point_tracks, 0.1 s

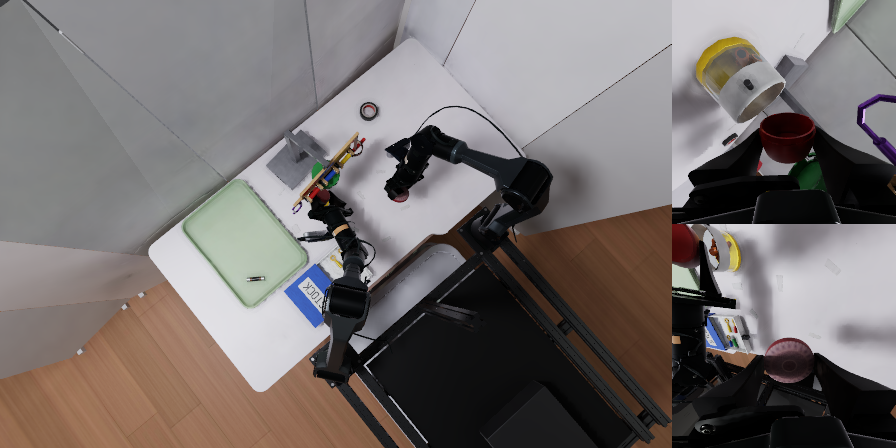R 186 -100 1159, -18 50 85, 75 -48 44, 63. L -47 -87 1205, -45 -79 41, -74 6 -67, 61. Camera 1284, 0 -14 -99
0: (413.0, 164.9, 1.057)
1: (389.2, 196.6, 1.140)
2: (408.3, 184.1, 1.177)
10: (338.4, 226.7, 1.155)
11: (310.6, 195.9, 1.177)
12: (330.7, 195.5, 1.232)

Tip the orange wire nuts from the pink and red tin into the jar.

0: (413.0, 164.9, 1.057)
1: (394.0, 193.5, 1.149)
2: (403.8, 187.0, 1.168)
10: (338.6, 227.1, 1.154)
11: (316.1, 196.0, 1.190)
12: (326.0, 195.9, 1.218)
